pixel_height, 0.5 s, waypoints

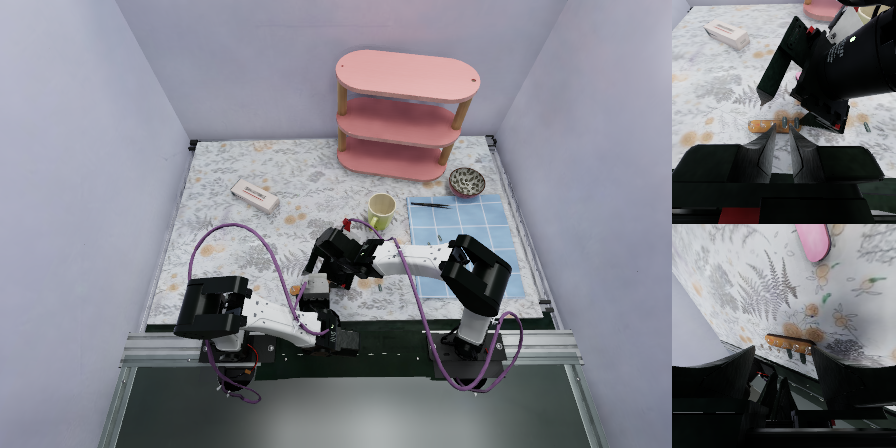R -63 902 363, -49 82 29, 80 56 -21, 88. L -68 871 317, -5 28 96, 100 3 4, 19. Camera 949, -1 86 51, 100 1 0

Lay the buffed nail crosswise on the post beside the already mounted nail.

R319274060503502502501 L316290084499500499501
